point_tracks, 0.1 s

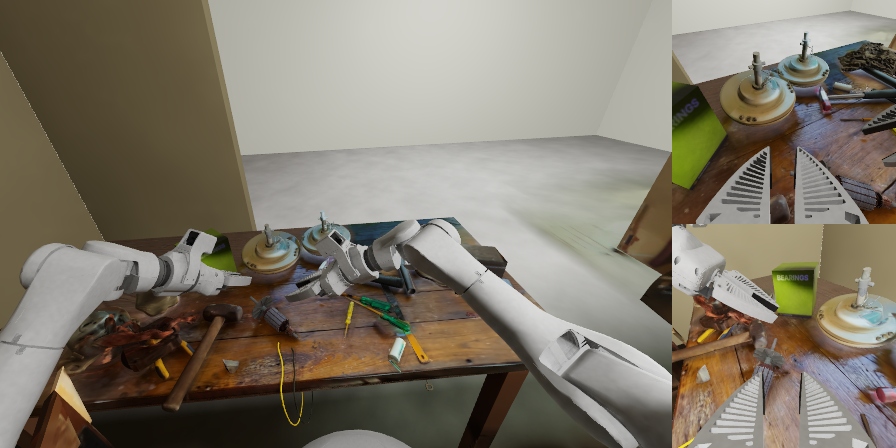R -105 175 712, -75 41 51, 36 -40 84, 47. L -256 148 735, 33 23 91, 91 19 -38, 32. Base. Camera 595, -4 -87 -49
0: (330.0, 276.6, 0.651)
1: (289.7, 298.8, 0.684)
2: (302.0, 283.4, 0.740)
10: (207.6, 276.0, 0.625)
11: (248.9, 281.1, 0.725)
12: (234.1, 276.1, 0.744)
base: (0.000, 0.000, 0.000)

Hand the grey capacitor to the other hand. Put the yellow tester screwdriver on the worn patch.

0: (337.9, 271.8, 0.665)
1: (297.8, 292.3, 0.702)
2: (310.6, 278.1, 0.759)
10: (219.9, 280.7, 0.622)
11: (259.5, 284.0, 0.723)
12: (243.9, 279.0, 0.742)
